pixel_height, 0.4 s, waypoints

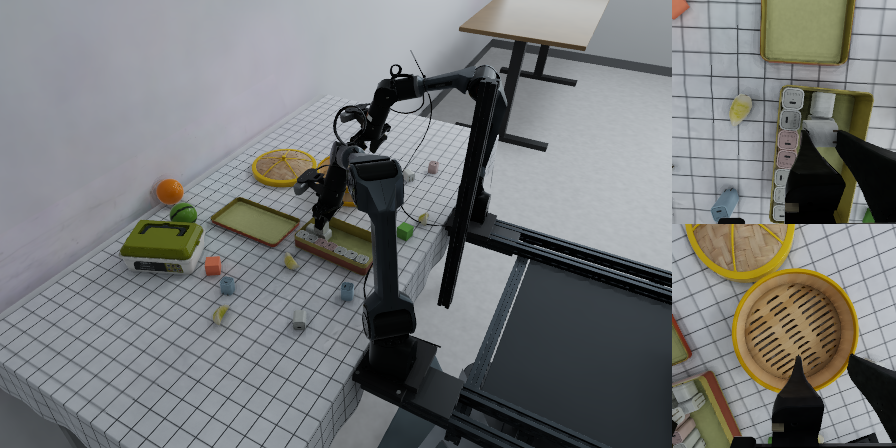R 94 743 1320, -17 96 22, 77 -1 64, 54. L -31 796 1043, -26 96 9, 45 4 89, 34. Camera 875, 0 61 79, 100 -1 0

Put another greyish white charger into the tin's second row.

R398152106500520502501 L335219084506508501488
